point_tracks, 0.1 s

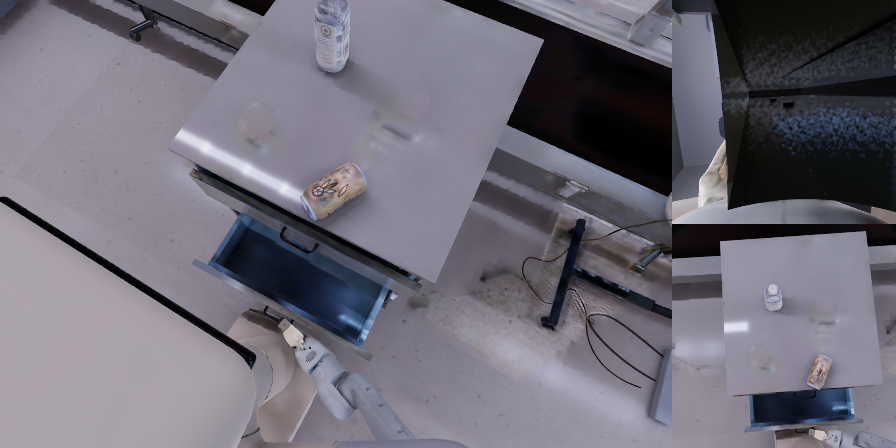R -152 285 1038, -69 -61 39, 14 41 90, 10. Camera 657, 0 -29 -96
0: (310.7, 354.6, 0.992)
1: (281.7, 322.2, 1.025)
2: (284.5, 323.9, 1.052)

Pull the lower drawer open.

0: (308.3, 357.2, 0.990)
1: (279.7, 325.1, 1.027)
2: (281.6, 326.3, 1.045)
